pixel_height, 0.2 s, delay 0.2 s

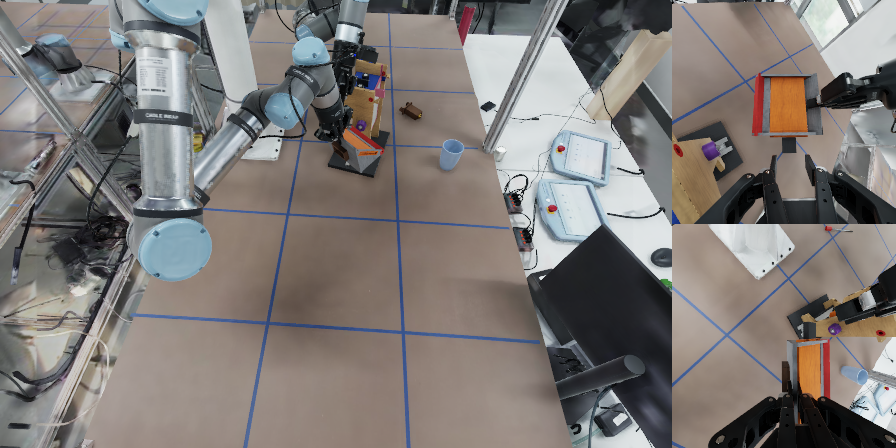R 11 691 796, 22 95 20, 72 -30 62, 7. L 0 671 935, -20 83 -53, -65 -51 -56, 46. Camera 1008, 0 82 58, 100 0 0

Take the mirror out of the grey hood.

R339139316500500500493 L333116306501500500499
